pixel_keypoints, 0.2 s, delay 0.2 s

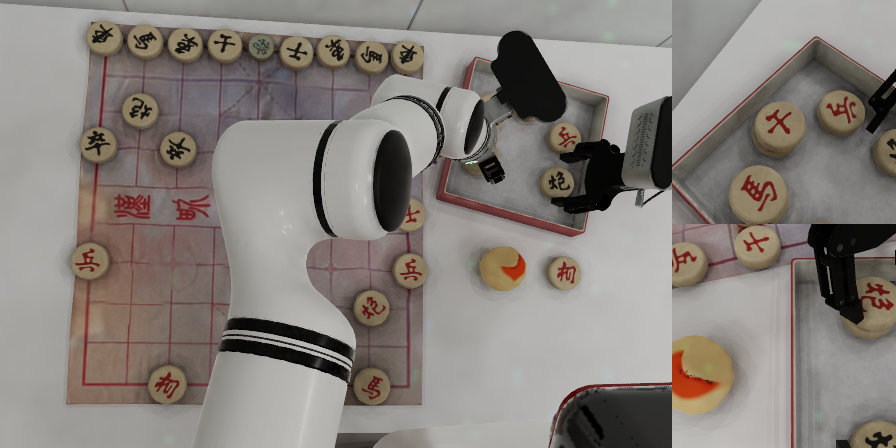R 314 -60 900, -49 5 87, 24 -95 19, 57. L 193 -98 875, 28 -2 96, 43 90 -10, 57. Camera 870, 11 -17 -98

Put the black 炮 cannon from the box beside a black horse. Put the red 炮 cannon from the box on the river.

R802421515719478511729395513 L640382514661436512633355513
